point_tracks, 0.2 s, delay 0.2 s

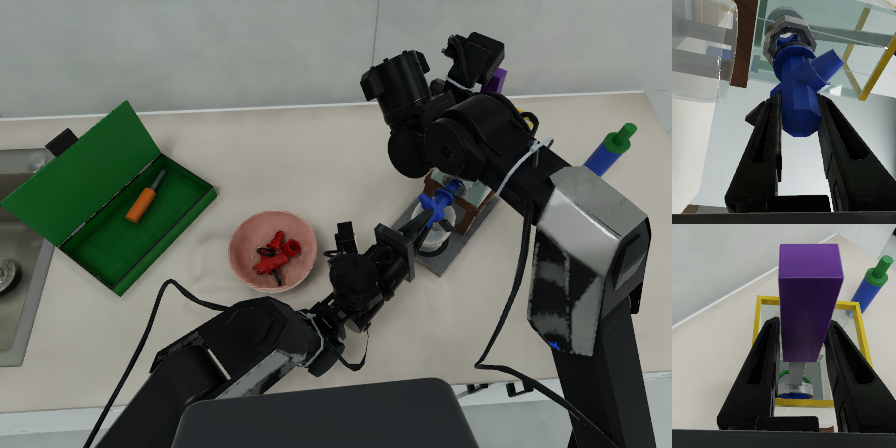R 202 -162 584, 64 -45 62, 75 52 -40, 22. L 135 -3 655, 64 -68 35, -18 -58 -79, 20. Camera 722, 0 -47 -88
0: (442.7, 132.0, 0.509)
1: (472.5, 97.3, 0.592)
2: (500.2, 110.0, 0.576)
10: (377.5, 279.5, 0.613)
11: (425.2, 213.7, 0.640)
12: (425.8, 229.3, 0.671)

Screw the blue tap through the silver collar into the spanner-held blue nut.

0: (443.9, 131.1, 0.508)
1: (480.6, 99.3, 0.586)
2: (493.9, 105.5, 0.578)
10: (381.8, 274.3, 0.618)
11: (429.1, 213.5, 0.653)
12: (429.3, 221.4, 0.669)
